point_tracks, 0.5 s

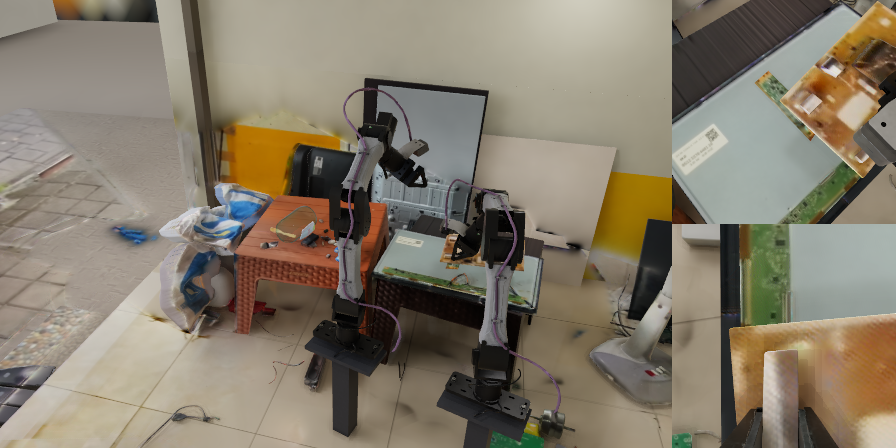R 366 96 1694, -43 64 64, 40 -50 77, 13. L 233 -137 1644, 67 42 62, 44 45 -78, 88. Camera 1039, 0 -87 -49
0: (479.0, 230.8, 1.618)
1: (454.3, 258.5, 1.682)
2: (456.9, 252.7, 1.707)
10: (390.0, 158.0, 1.570)
11: (424.8, 185.0, 1.602)
12: (404.7, 171.0, 1.686)

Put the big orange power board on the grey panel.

0: (498.2, 225.6, 1.688)
1: (473.0, 250.7, 1.755)
2: (474.7, 247.7, 1.771)
10: (390.0, 158.1, 1.570)
11: (424.9, 185.2, 1.602)
12: (404.5, 171.0, 1.687)
